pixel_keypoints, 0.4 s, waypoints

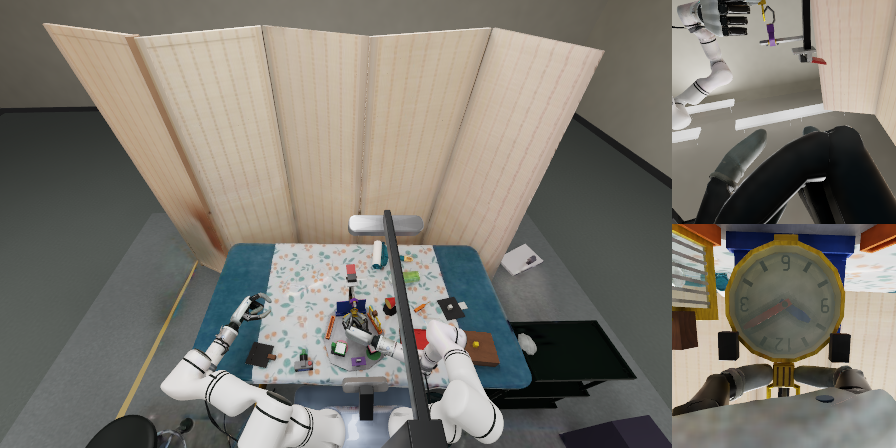R 75 372 1126, -8 -58 81, -99 10 -2, 17, tips 2 96 112, -11 116 141, -15 84 77, -31 79 71, -50 84 67. L -256 318 1050, 96 -26 -6, -17 -77 61, 29, tips 25 95 121, 49 120 140, 39 79 81, 55 75 68, 71 79 61. Camera 1216, -1 -70 -72

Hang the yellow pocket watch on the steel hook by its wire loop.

R521672511520632510516634510i500500500 L405634500434612503434634497t500500499i500500500
